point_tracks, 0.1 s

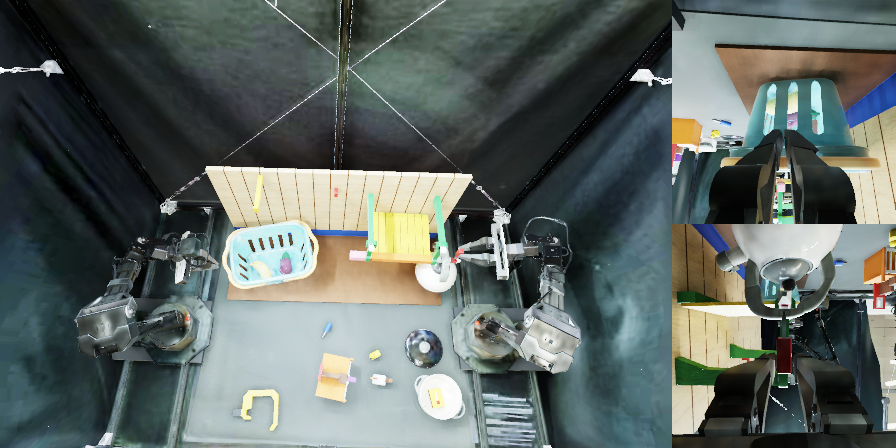R 347 78 1058, -94 10 31, -6 89 -45, 13. L -368 125 1171, 74 28 61, -3 -90 44, 0. Camera 1228, 2 -44 -90
0: (510.0, 249.1, 1.021)
1: (462.0, 246.9, 1.066)
2: (463.1, 258.2, 1.051)
10: (175.5, 256.1, 1.097)
11: (215.2, 262.0, 1.175)
12: (214.5, 268.2, 1.166)

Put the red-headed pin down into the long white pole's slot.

0: (509.0, 249.4, 1.025)
1: (461.4, 249.4, 1.067)
2: (462.1, 256.1, 1.058)
10: (175.5, 256.1, 1.097)
11: (215.2, 261.9, 1.175)
12: (214.5, 268.2, 1.166)
